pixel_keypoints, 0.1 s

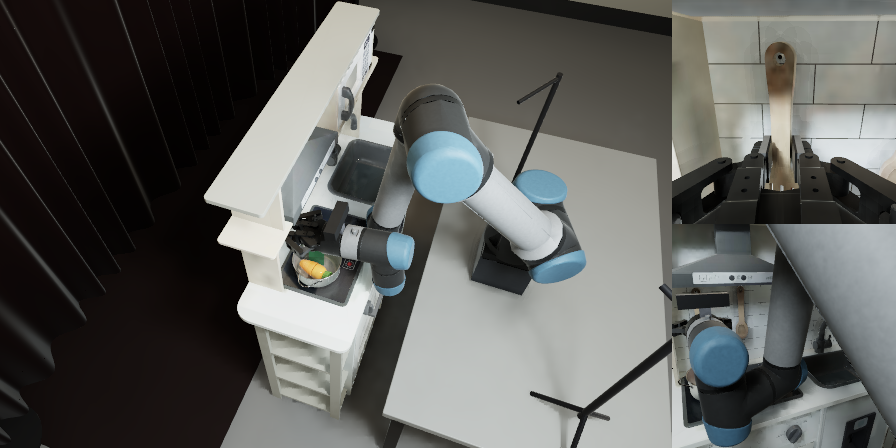R -125 10 1152, -94 -17 30, 32 -74 58, 17. Camera 1077, 1 -61 -79

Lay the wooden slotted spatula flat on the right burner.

R496521498446511502449502493
